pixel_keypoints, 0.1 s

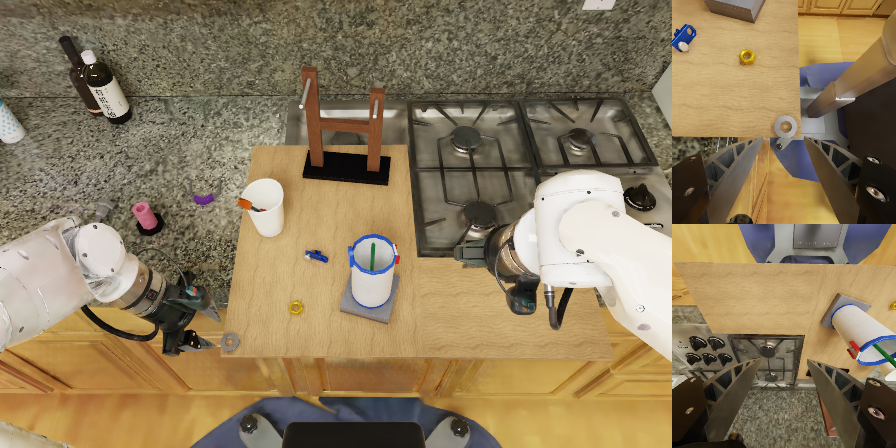R 239 46 728, 4 16 99, -100 1 4, 59. L -224 195 863, 45 54 71, -1 80 -59, 49. Camera 877, -3 -57 -82

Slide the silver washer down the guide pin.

R682531500682545500627545500 L337625511379695507385638511
